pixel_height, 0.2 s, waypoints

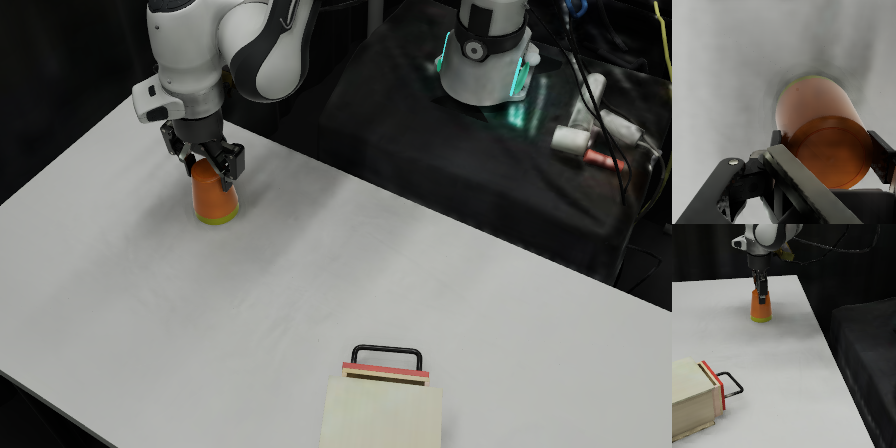R -208 853 785, 1 100 0, 89 -1 -45, 63. Camera 933, 0 78 63, 100 0 0

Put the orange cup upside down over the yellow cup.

R210179077500500501460
